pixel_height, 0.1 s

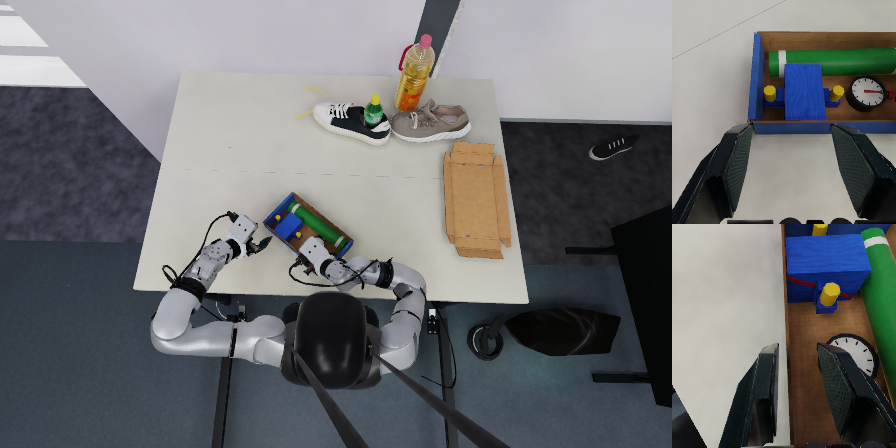R -68 927 227, -59 64 49, 66 3 75, 25. L -188 881 279, 52 62 59, 76 0 -66, 53. Camera 1000, 2 95 33, 100 -2 0

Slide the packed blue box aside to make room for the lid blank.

R304255074503498499499 L262232119500500500501
